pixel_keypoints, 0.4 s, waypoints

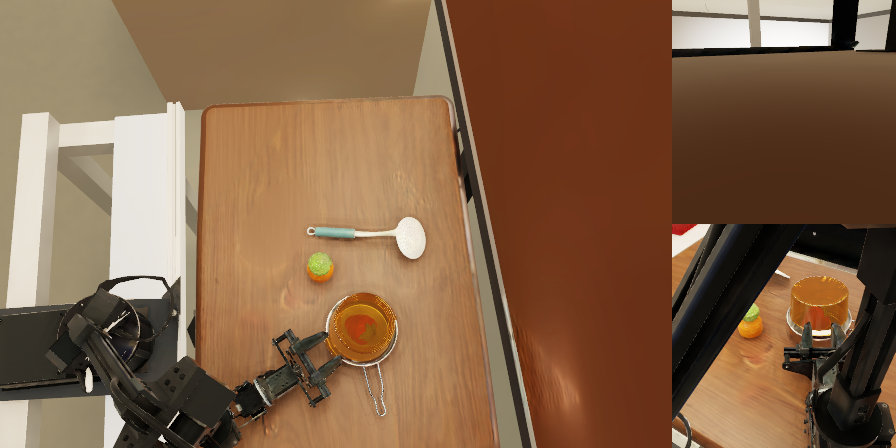R -11 162 771, 84 -52 18, -55 -80 24, 30. Camera 829, 0 -30 -95

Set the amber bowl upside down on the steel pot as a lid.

R411765500507722496477651504
